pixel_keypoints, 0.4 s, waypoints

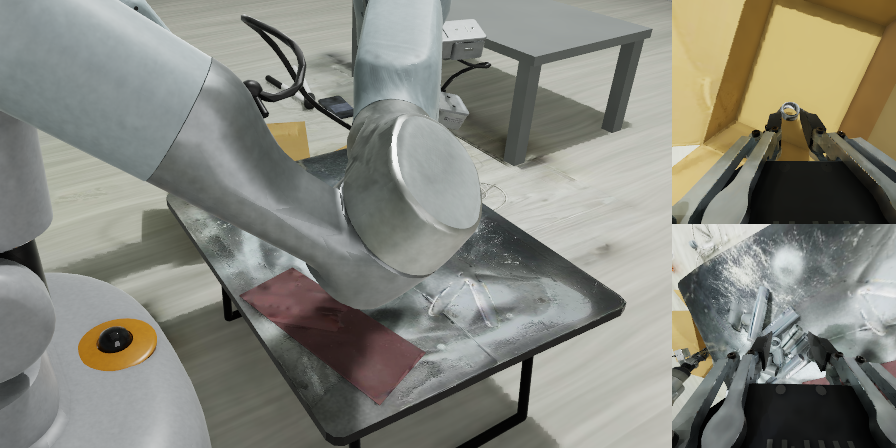R 96 -55 934, 5 67 74, 24 72 -66, 49. L -230 -76 1463, 18 66 73, 54 55 -63, 24. Camera 823, 0 -84 -54

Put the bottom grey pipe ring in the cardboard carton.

R573339550564417540572458542 L384414523403472528397463519
